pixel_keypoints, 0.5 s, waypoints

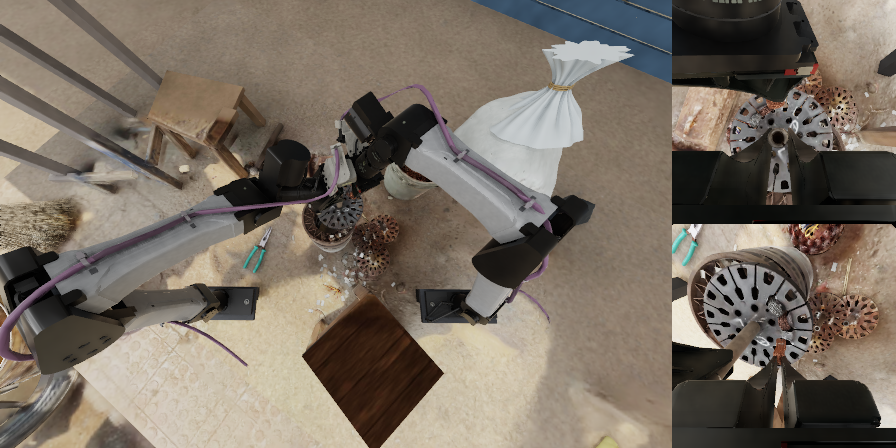R 55 -91 540, -34 15 93, 84 -39 37, 4. L 11 -76 512, 81 -12 57, 29 93 -22, 15. Camera 884, 0 -24 -97

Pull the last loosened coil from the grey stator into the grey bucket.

R578397551549420551552418542 L464455468507458476504449469
